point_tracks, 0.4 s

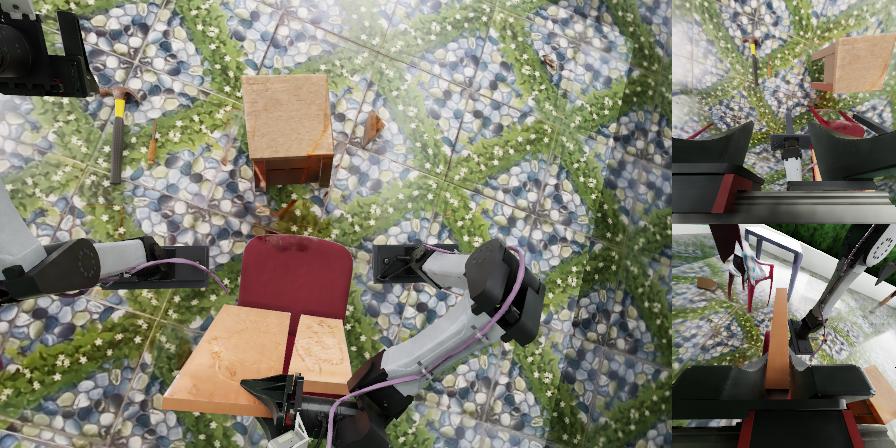R -147 276 570, -99 -15 -7, 16 -97 -17, 21. L -408 -208 513, -14 -38 92, 99 0 15, 87. Camera 865, 14 -11 -98
0: (318.9, 401.9, 0.577)
1: (244.9, 404.0, 0.573)
2: (247.8, 381.9, 0.566)
10: (-1.3, 83.5, 0.404)
11: (99.1, 84.8, 0.521)
12: (18.8, 80.6, 0.505)

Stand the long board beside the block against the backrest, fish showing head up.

0: (318.4, 403.9, 0.590)
1: (246.7, 400.5, 0.585)
2: (248.0, 390.2, 0.581)
10: (-1.4, 83.4, 0.404)
11: (99.1, 84.6, 0.521)
12: (18.7, 80.4, 0.505)
